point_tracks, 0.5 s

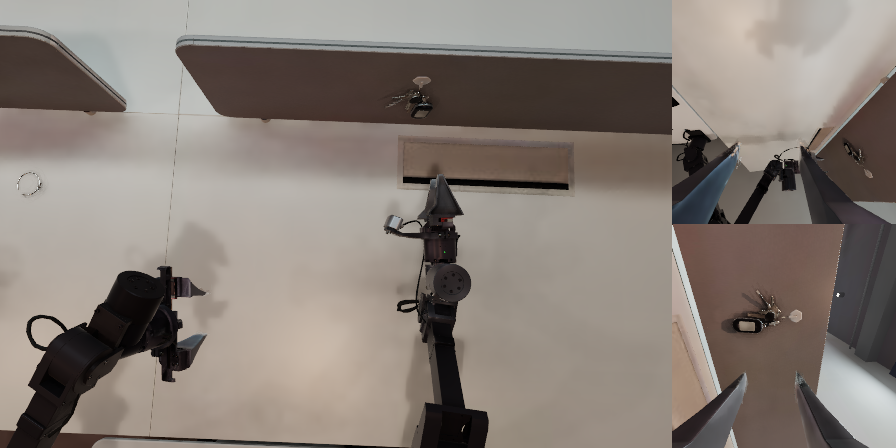R 187 -73 869, -3 -100 5, 0 -5 -100, 51. L -223 150 781, 37 0 93, -1 -100 0, 65. Camera 1039, 0 -13 -99
0: (440.6, 249.9, 0.863)
1: (434.0, 186.9, 0.905)
2: (442.5, 181.7, 0.834)
10: (146.5, 330.3, 0.669)
11: (200.3, 289.1, 0.781)
12: (200.6, 341.0, 0.781)

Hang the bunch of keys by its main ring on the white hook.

done
